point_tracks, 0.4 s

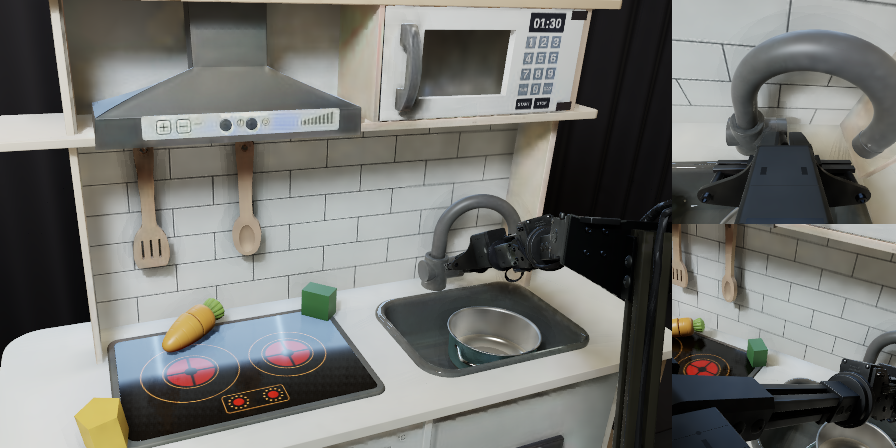R 188 55 874, -24 14 96, 95 -19 27, 9. Camera 480, 4 -93 -38
0: (512.6, 254.7, 0.759)
1: (459.7, 264.5, 0.870)
2: (477.7, 260.4, 0.878)

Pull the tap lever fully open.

0: (517.0, 266.4, 0.758)
1: (465.4, 275.6, 0.870)
2: (482.6, 271.9, 0.877)
